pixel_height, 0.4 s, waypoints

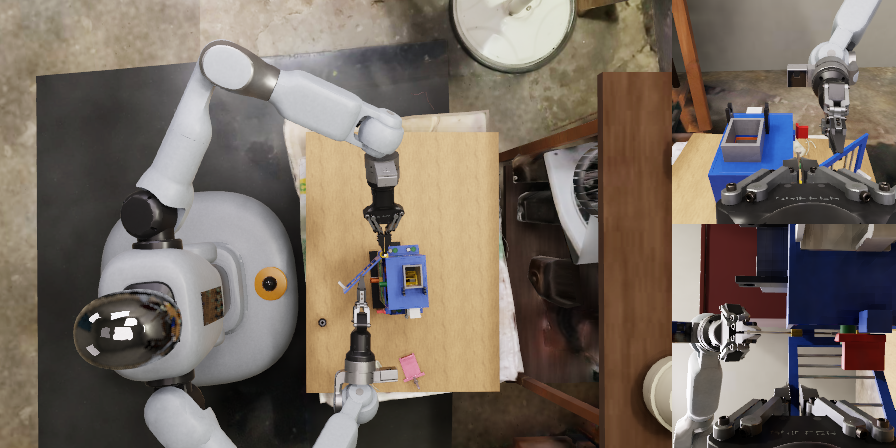R 103 1726 -118, 2 0 100, 0 100 0, 10. L 153 1681 -49, 6 48 -87, -100 -1 -8, 4. Camera 1992, 2 100 1, 100 -2 0

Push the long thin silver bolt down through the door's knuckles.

R362280267500500500490 L384252295499500500496
